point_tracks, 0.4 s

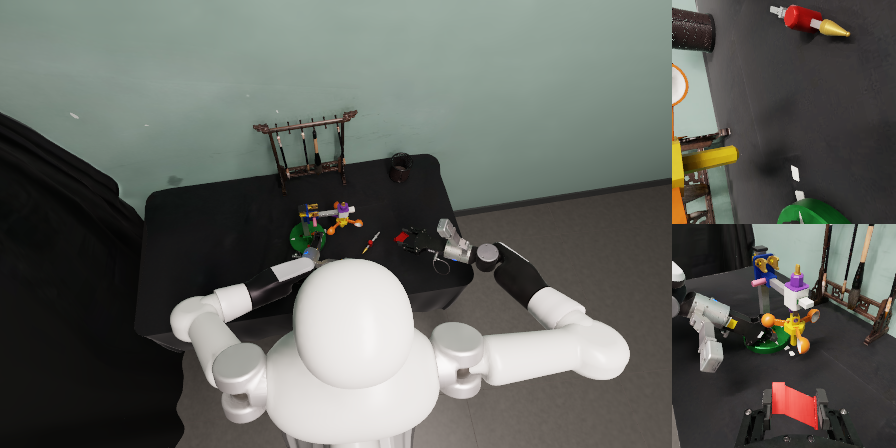R 226 46 1158, -87 -23 43, 41 -82 40, 41. L -58 40 1342, 18 -48 86, -10 86 50, 0. Camera 1267, -2 -43 -90
0: (441.1, 247.3, 1.106)
1: (401.5, 245.8, 1.146)
2: (407.6, 230.2, 1.170)
10: (313.3, 251.5, 1.239)
11: (320.5, 236.6, 1.347)
12: (321.0, 232.2, 1.337)

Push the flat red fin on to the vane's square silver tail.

0: (442.2, 246.2, 1.103)
1: (404.4, 238.9, 1.149)
2: (406.5, 233.8, 1.157)
